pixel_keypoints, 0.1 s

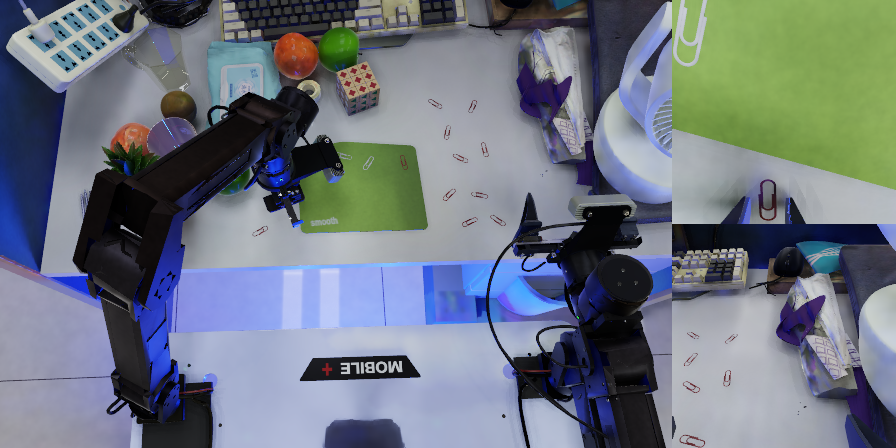R 326 -35 800, -5 -84 53, 100 -5 3, 88. L -93 -48 921, 0 32 95, 37 88 -30, 19. Camera 871, -1 -32 -95

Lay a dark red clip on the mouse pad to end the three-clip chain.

R748574500 L438414508450476506441442507
